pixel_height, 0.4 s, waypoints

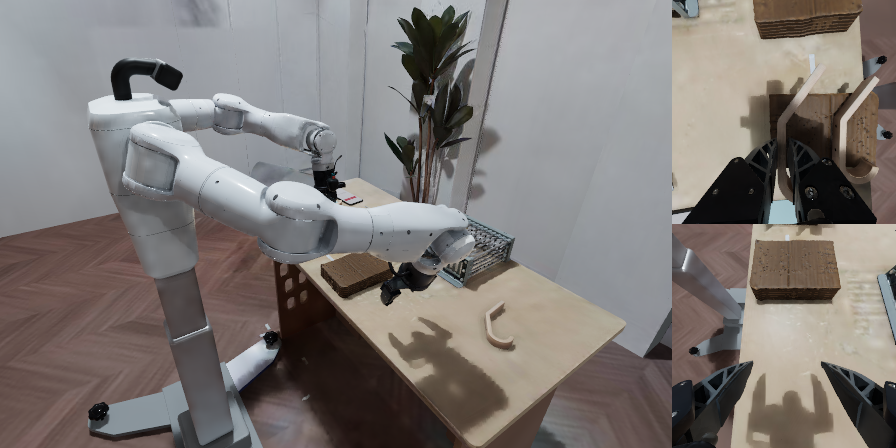R 164 602 715, -23 91 36, 84 0 54, 88. L -27 596 1158, 8 98 -15, -88 0 -47, 9. Camera 688, 0 49 87, 100 0 0

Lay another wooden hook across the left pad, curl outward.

R402296086500500500501 L328219065500501500495
